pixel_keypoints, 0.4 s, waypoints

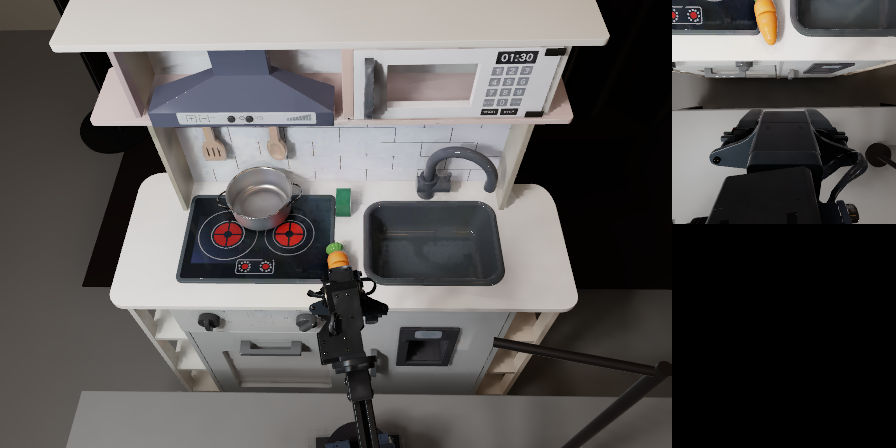R 20 124 774, 8 30 95, 100 -1 -8, 39. Camera 864, -3 -57 -82

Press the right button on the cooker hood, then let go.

R453584487451547491478547495
